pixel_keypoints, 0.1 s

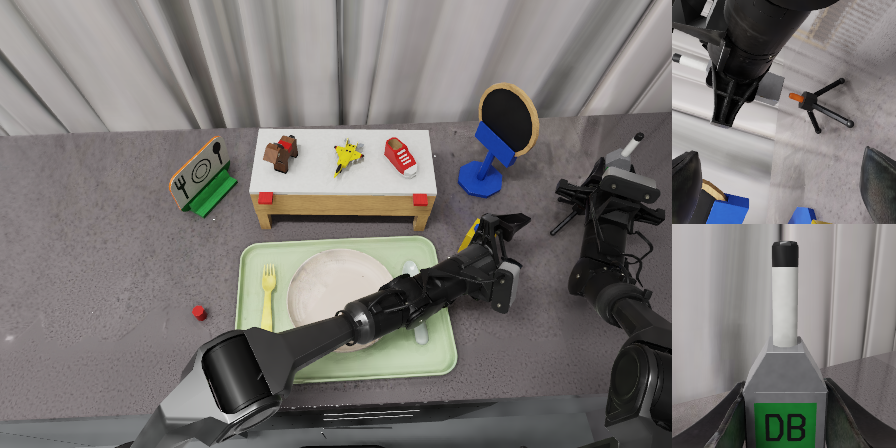R 472 -93 706, 40 -80 44, 92 33 -22, 38. L 290 31 679, 85 -36 37, 9 81 59, 87. Camera 722, -1 -53 -85

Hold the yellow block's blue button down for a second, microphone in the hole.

R769505501770418495783423507 L622573500671567502682486498
